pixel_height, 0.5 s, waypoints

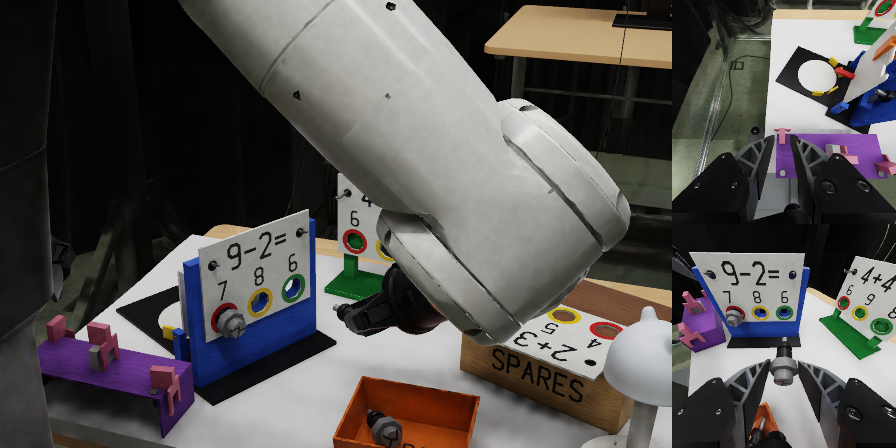R 36 503 832, -53 61 60, 75 0 66, 34. L -346 486 864, 16 89 44, 94 0 -33, 20. Camera 611, 0 42 91, 100 0 0

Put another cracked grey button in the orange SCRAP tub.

R409370095478502482466 L044294125500500500501
